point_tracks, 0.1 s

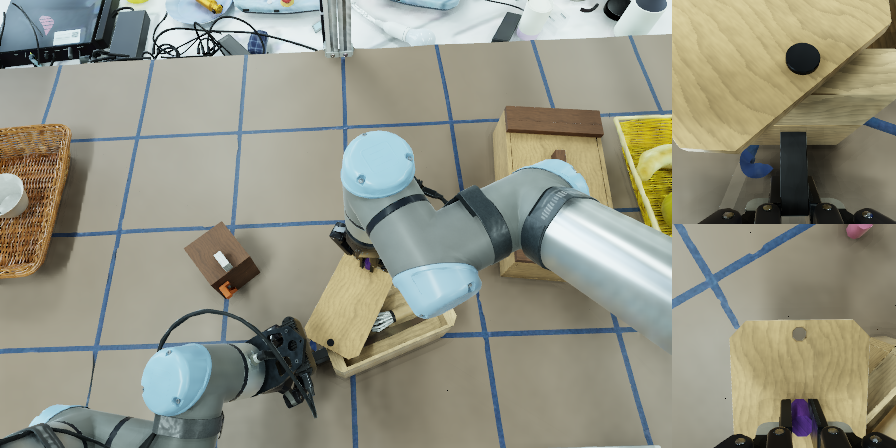R 56 65 729, 4 42 91, 89 40 -22, 15. L -50 244 766, 46 21 87, 37 84 -40, 17. Camera 817, -4 -41 -91
0: (371.6, 234.6, 0.620)
1: (359.6, 258.3, 0.733)
2: (378.7, 267.1, 0.725)
10: (267.7, 367.0, 0.662)
11: (311.5, 371.9, 0.758)
12: (304.2, 351.5, 0.773)

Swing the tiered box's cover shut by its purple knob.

0: (385.0, 240.7, 0.614)
1: (375.4, 264.9, 0.726)
2: (385.5, 271.3, 0.720)
10: (267.6, 366.9, 0.662)
11: (309.8, 367.0, 0.762)
12: (305.9, 356.1, 0.770)
